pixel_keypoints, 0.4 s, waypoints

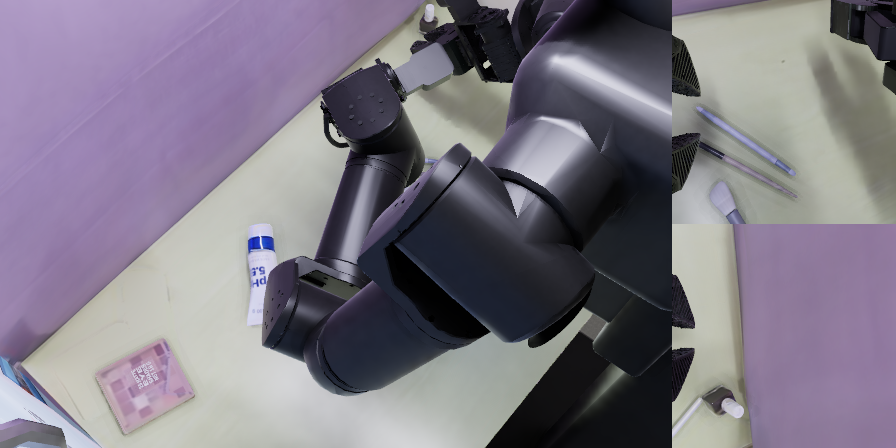R 147 -300 1382, -34 -23 91, 79 -59 15, 16. L 66 -144 1301, 15 7 99, 47 87 -13, 29. Camera 1220, 0 -46 -89

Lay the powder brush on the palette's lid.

R622234500579240500597220500 L592369519592427514597387516
